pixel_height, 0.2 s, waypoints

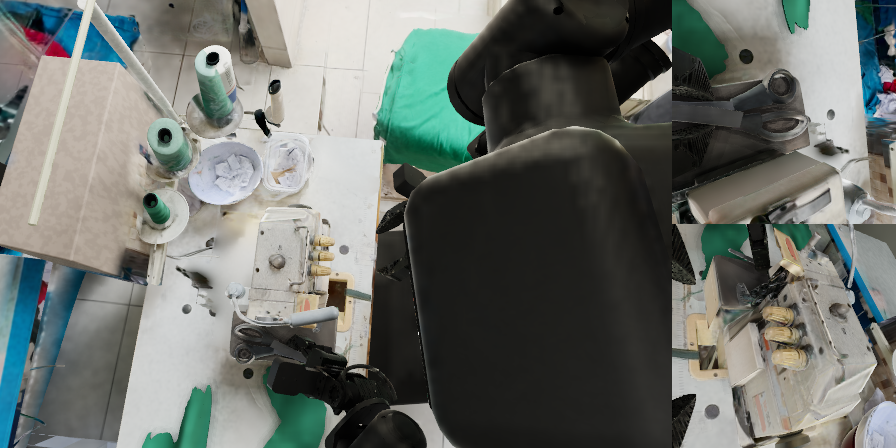R 73 822 121, -65 69 -32, 5 46 89, 94. L -99 892 -68, -54 81 21, 28 -6 96, 23. Camera 1012, 0 98 22, 100 0 0

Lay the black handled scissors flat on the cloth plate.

R373256191500500500501 L289352119500500499513
